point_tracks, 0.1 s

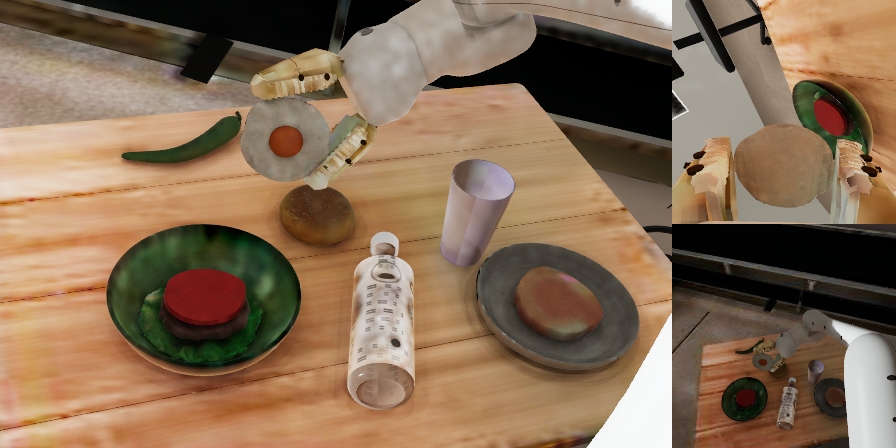R -52 -90 890, -83 55 -12, 45 77 46, 96. Camera 704, 13 -73 -67
0: (381.5, 74.3, 0.904)
1: (257.7, 88.8, 0.863)
2: (311.4, 181.2, 0.916)

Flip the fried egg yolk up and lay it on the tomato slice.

0: (351.9, 94.7, 0.901)
1: (228.4, 120.0, 0.863)
2: (293.6, 208.3, 0.895)
